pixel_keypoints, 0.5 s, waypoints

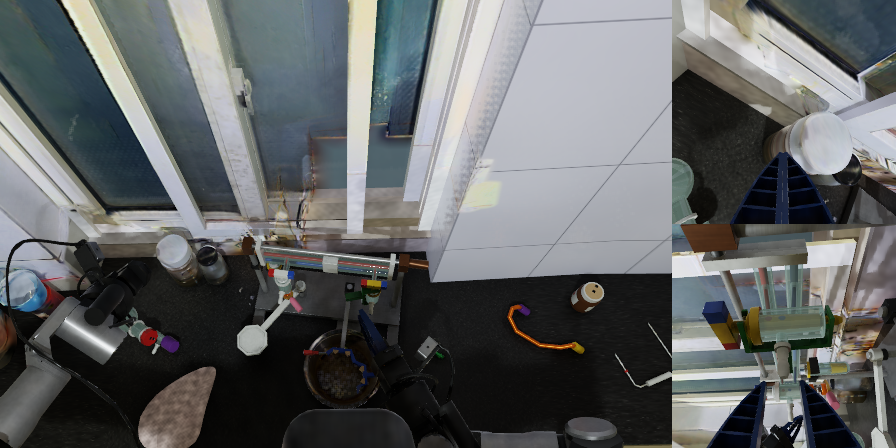R 52 193 1106, -45 -80 40, -2 46 89, 26. L -440 94 1198, -2 -33 94, 80 -58 -18, 0. Camera 1316, -2 -45 -89

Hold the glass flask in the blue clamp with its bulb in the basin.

R554720500526635498524647503 L279671524302657529297670524
